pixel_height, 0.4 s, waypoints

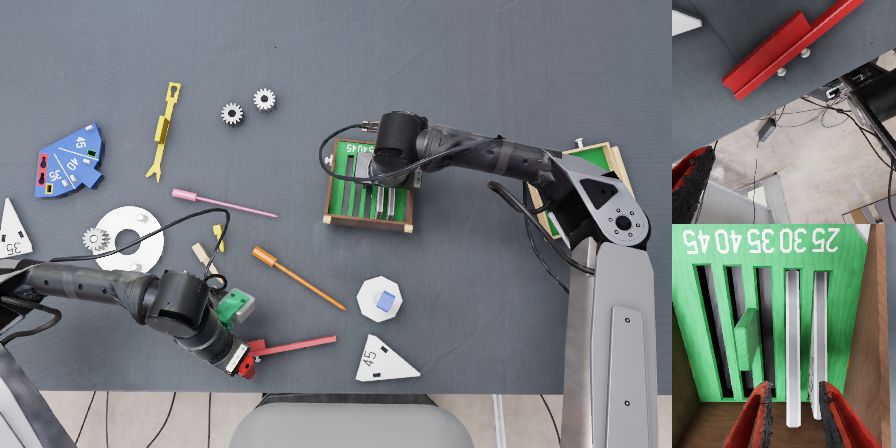R 71 899 174, -1 100 -3, 99 1 -11, 23. L -192 854 -120, 6 91 -40, 87 -25 -43, 98. Camera 995, -1 99 11, 100 1 0

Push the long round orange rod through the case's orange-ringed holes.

R383184096500500500501 L230337123486540469500
